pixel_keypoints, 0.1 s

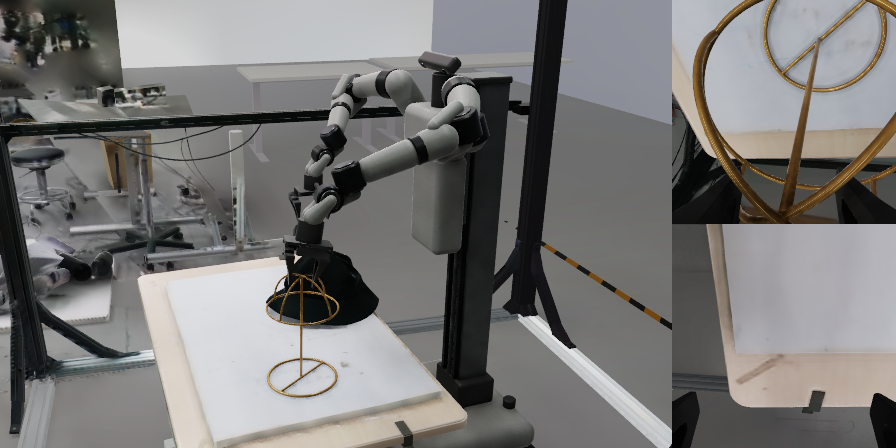R -69 -22 2098, -2 94 34, -94 10 -32, 89. L -74 123 1499, -16 97 18, 97 13 19, 48. Camera 891, 0 -94 -34

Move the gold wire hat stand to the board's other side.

L475506500471587497461585502
